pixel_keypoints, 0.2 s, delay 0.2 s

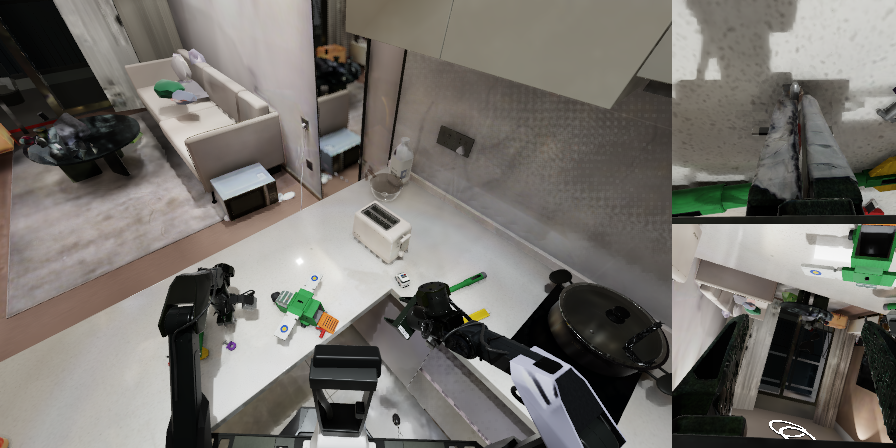R 162 235 775, -42 3 90, -68 65 -34, 65. L -365 335 989, 1 72 70, 14 69 -71, 4. Camera 966, 0 -70 -72

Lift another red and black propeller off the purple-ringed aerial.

R589645500567612498550643502 L387616511396646514397640506
